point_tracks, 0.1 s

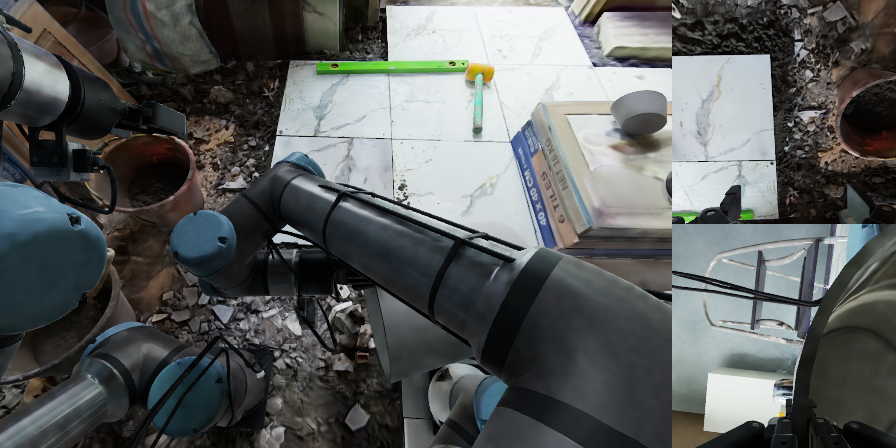R 111 73 464, 100 -3 -3, 4 52 85, 8. L -282 -144 451, 5 -7 100, -100 -4 5, 87. Camera 770, -2 -43 -90
0: (330.4, 271.2, 0.467)
1: (405.9, 265.6, 0.452)
2: (403.0, 272.4, 0.476)
10: (87.0, 107.0, 0.331)
11: (124.5, 131.8, 0.454)
12: (190.2, 133.3, 0.448)

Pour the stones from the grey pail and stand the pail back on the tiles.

0: (386.1, 218.0, 0.434)
1: (457.2, 230.9, 0.455)
2: (449.2, 237.0, 0.471)
